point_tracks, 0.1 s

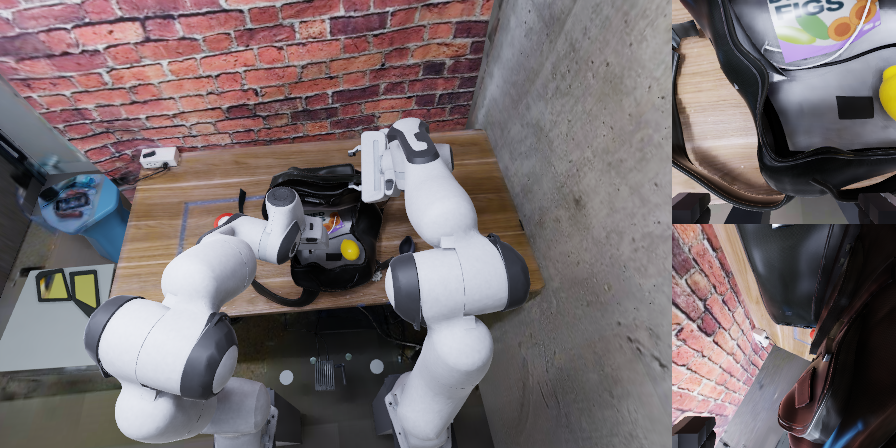R 48 -159 1100, -87 3 49, 1 100 -4, 78. L -119 79 1129, 3 51 86, 100 -1 -3, 78. Camera 1222, -2 -51 -86
0: (391.4, 165.0, 1.042)
1: (352.3, 152.7, 1.102)
2: (352.7, 186.1, 1.098)
10: (290.7, 230.5, 1.026)
11: (312.4, 250.3, 1.128)
12: (279.8, 250.5, 1.131)

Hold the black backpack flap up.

0: (392.7, 164.5, 1.040)
1: (353.4, 152.3, 1.100)
2: (353.9, 185.8, 1.096)
10: (292.7, 230.8, 1.031)
11: (313.9, 250.6, 1.133)
12: (281.4, 250.8, 1.135)
